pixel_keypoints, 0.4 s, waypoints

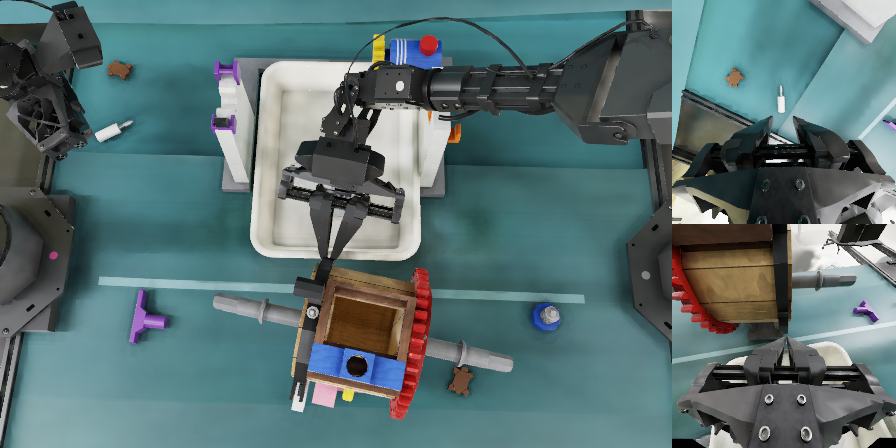R -9 38 744, -19 96 21, -98 -21 8, 0. L -345 -140 805, 24 17 96, 48 84 -27, 33. Camera 785, -1 -30 -95

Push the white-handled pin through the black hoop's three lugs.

R513404487501548485485543485 L184296501257374500242324501
